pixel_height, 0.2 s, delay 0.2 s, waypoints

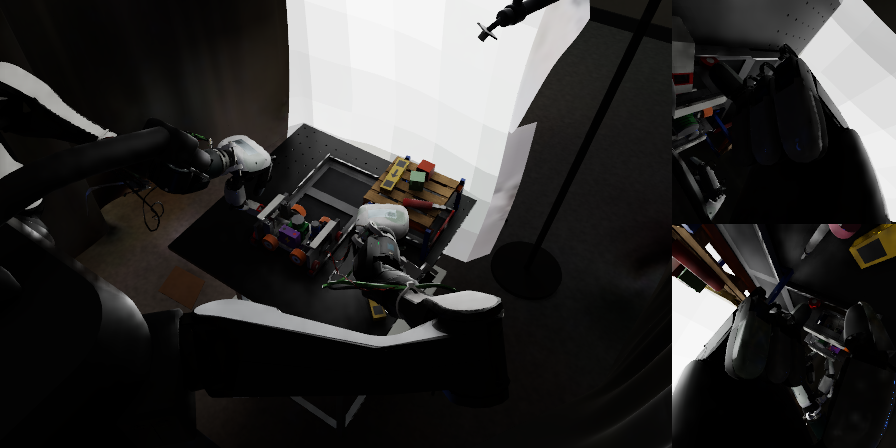R 58 819 608, -49 83 27, -25 16 -95, 37, tips 36 102 71, 37 40 76, 23 74 6, 39 72 -7, 54 70 -19. L -183 824 763, 41 88 -25, 55 -3 83, 26, tips 36 -100 74, 36 -48 76, 19 -74 13, 34 -73 -1, 49 -73 -14. Camera 899, 0 77 64, 100 0 0

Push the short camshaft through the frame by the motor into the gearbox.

R377264071502535511509t500501500 L250196076501499501506t500500500i500499500l500500500
